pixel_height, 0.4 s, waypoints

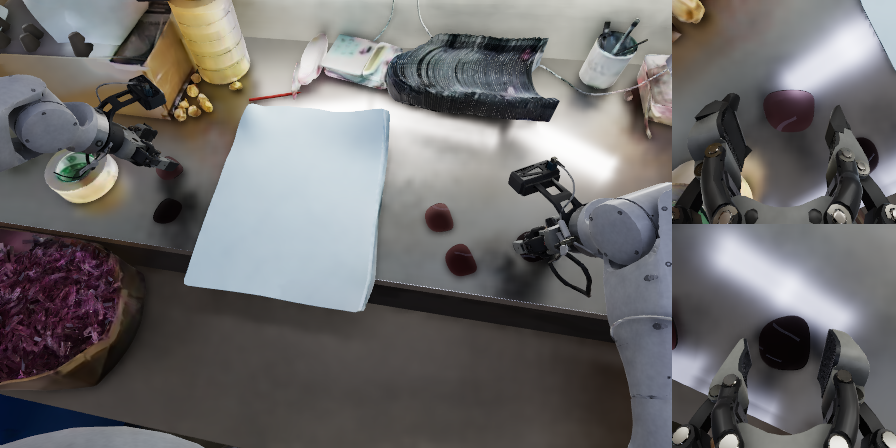R 301 678 315, -15 92 35, 94 2 35, 64. L -399 648 517, 29 88 37, 72 5 -69, 71. Camera 697, -6 88 47, 100 7 0

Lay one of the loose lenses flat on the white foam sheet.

R532243011499500500469 L161154049500500500499
